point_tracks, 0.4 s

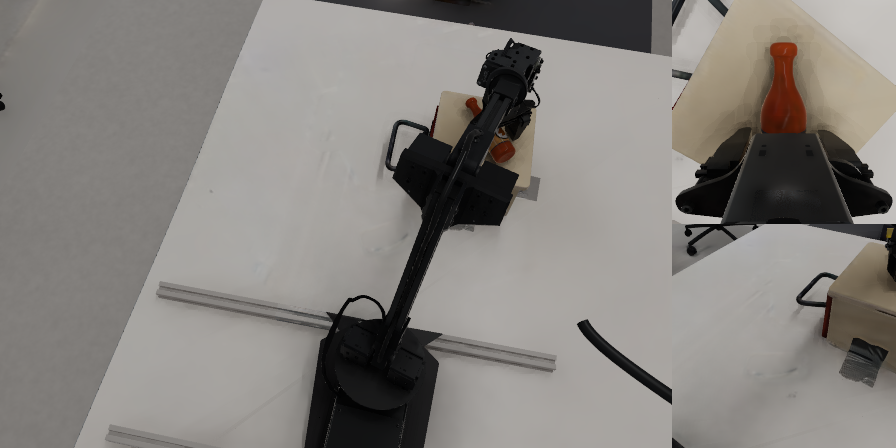R 232 -128 897, 1 46 89, 92 -35 17, 52. Camera 867, 0 -45 -89
0: (515.4, 81.9, 0.790)
1: (472.9, 144.4, 0.890)
2: (516.3, 128.5, 0.903)

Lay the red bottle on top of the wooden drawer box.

0: (518.6, 72.3, 0.774)
1: (473.9, 137.4, 0.874)
2: (520.2, 120.6, 0.887)
